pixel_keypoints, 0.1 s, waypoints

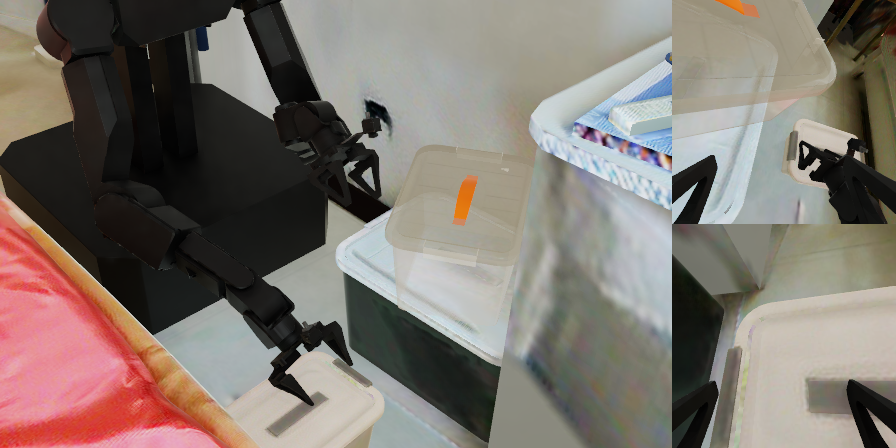R -14 276 1477, 65 76 5, -67 61 -43, 99. L 45 -51 1498, 49 85 -18, -55 14 -82, 100. Camera 1263, 0 -81 -59

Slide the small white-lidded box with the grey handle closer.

R436649525499691525457755528 L493383503507474506542461502
